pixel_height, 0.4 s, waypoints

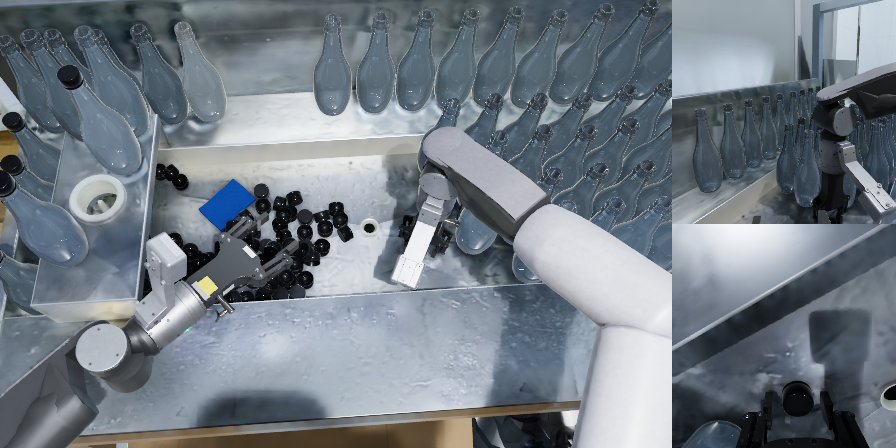R 154 961 435, 0 100 0, -90 0 44, 43. L -86 743 352, 72 10 69, 69 0 -72, 55. Camera 983, 0 90 45, 100 0 0

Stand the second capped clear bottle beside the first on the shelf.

R421246021500500500457 L274235239500500500501
